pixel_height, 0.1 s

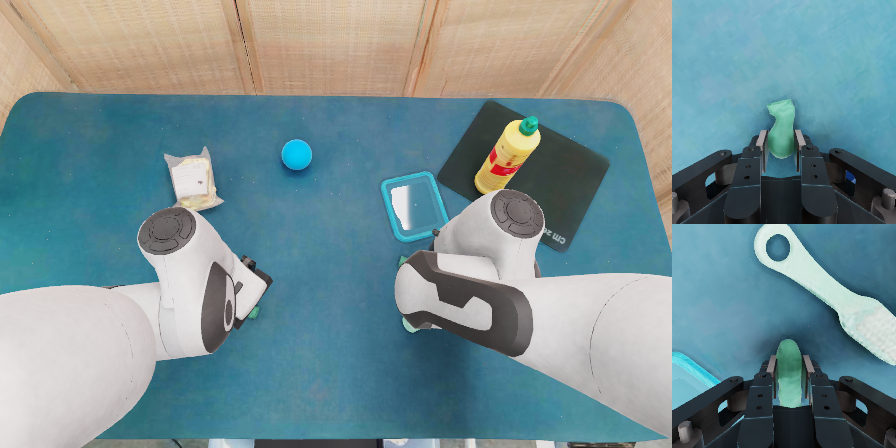R 190 834 226, -13 99 5, -44 -1 -90, 20. L -162 834 166, 8 99 -6, -54 0 -84, 22. Camera 857, 2 93 36, 100 -2 0

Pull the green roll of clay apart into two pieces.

R427270023501500499480 L239300023500500500478
